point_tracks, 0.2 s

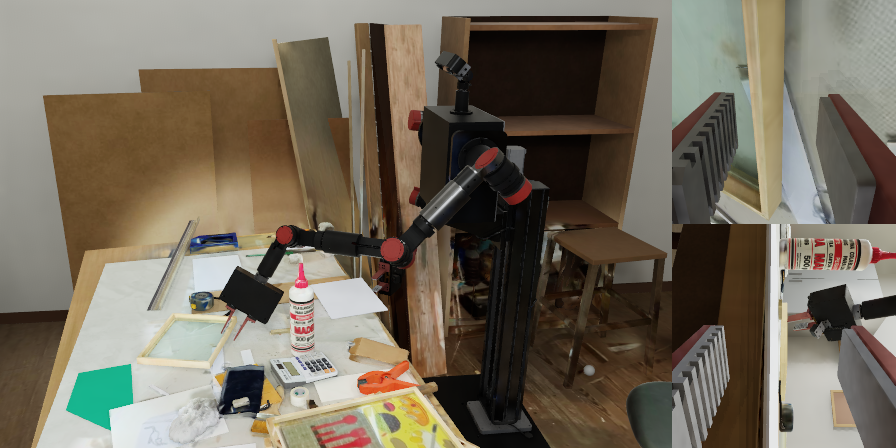R 126 189 1922, -50 30 -82, 1 -94 -35, 38. L -275 281 1581, -50 86 10, 87 50 6, 28. Camera 849, 0 -94 -34
0: (391.7, 270.1, 2.020)
1: (375.4, 292.0, 1.933)
2: (376.0, 275.5, 1.912)
10: (252.9, 292.7, 1.569)
11: (238.5, 336.3, 1.583)
12: (222.5, 327.4, 1.580)

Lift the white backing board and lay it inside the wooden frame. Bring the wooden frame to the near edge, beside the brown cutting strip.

0: (391.1, 270.5, 2.019)
1: (374.9, 292.5, 1.932)
2: (375.4, 275.9, 1.911)
10: (252.6, 293.4, 1.570)
11: (237.8, 336.8, 1.583)
12: (222.4, 328.2, 1.580)
